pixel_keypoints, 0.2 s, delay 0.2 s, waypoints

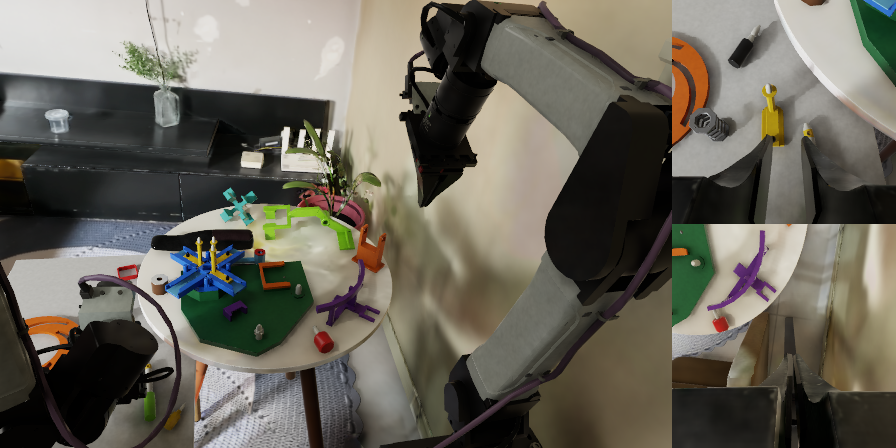R 125 -41 675, -19 52 83, 97 -4 24, 1. L -299 197 676, -16 -21 96, 99 0 17, 24. Camera 560, 11 -83 -55

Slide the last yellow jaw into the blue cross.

R621373499579457498595457500 L262782508301704506266707501
